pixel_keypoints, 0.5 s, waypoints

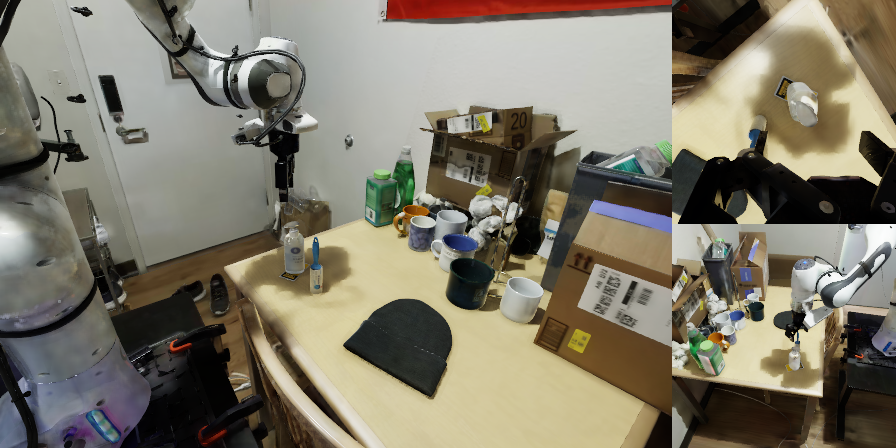R -125 -75 851, -3 88 48, 2 -48 88, 84. Camera 579, 2 -88 -47

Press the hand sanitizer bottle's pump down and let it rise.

done
